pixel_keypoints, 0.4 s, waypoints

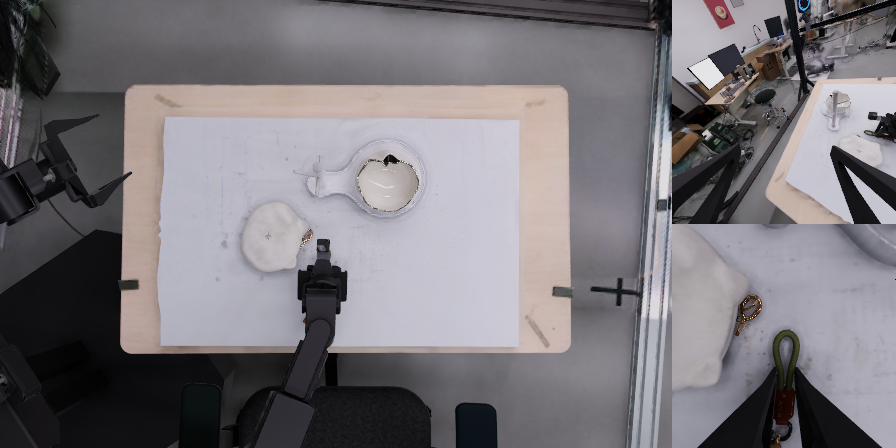R -27 99 1500, 1 -33 94, 100 3 0, 20. L -364 -123 1105, 78 -50 37, 43 87 26, 99. Camera 1515, 0 -5 -100

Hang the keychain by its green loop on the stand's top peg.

R486603499479568499495568499 L204439500292433499256338501
